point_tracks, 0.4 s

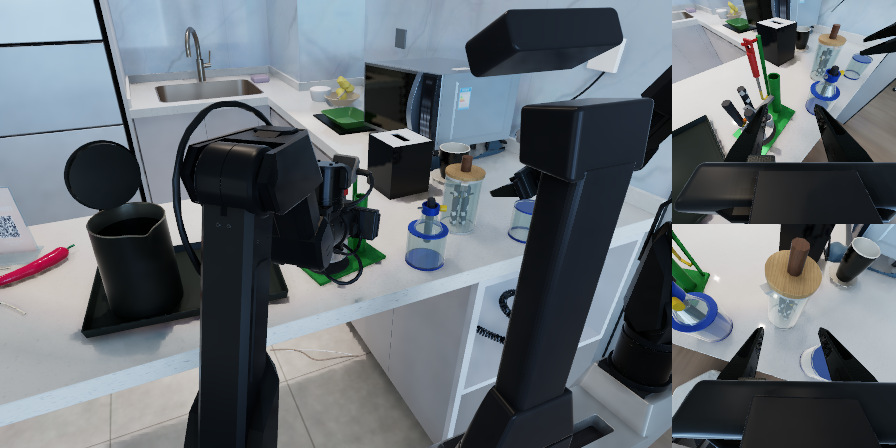R 363 -82 932, -49 11 87, 76 -42 49, 71. L 39 -25 783, 36 -22 91, 93 19 -32, 63. Camera 533, 0 -87 -49
0: (557.1, 174.0, 0.828)
1: (492.6, 194.2, 0.910)
2: (517.1, 178.0, 0.954)
10: (333.5, 225.4, 0.674)
11: (379.5, 214.4, 0.770)
12: (336.2, 206.3, 0.796)

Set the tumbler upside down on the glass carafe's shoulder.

0: (577.1, 195.9, 0.833)
1: (514.4, 202.5, 0.942)
2: (562.1, 197.1, 0.960)
10: (298.6, 248.2, 0.633)
11: (345.4, 227.2, 0.738)
12: (289.7, 221.8, 0.754)
